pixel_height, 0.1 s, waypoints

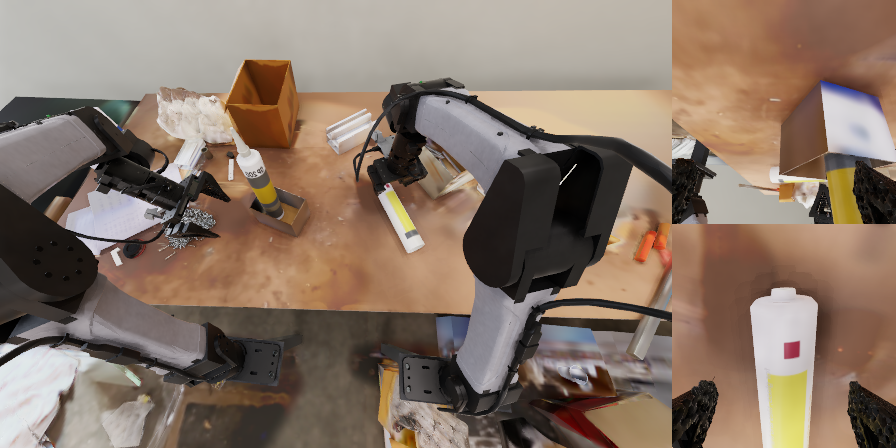R 131 476 331, -2 100 5, 95 0 32, 80. L -280 435 228, 55 83 -5, 6 1 100, 93. Camera 551, -2 90 43, 100 3 0

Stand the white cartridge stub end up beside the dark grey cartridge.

R394190079493499498501 L220216116500501499501
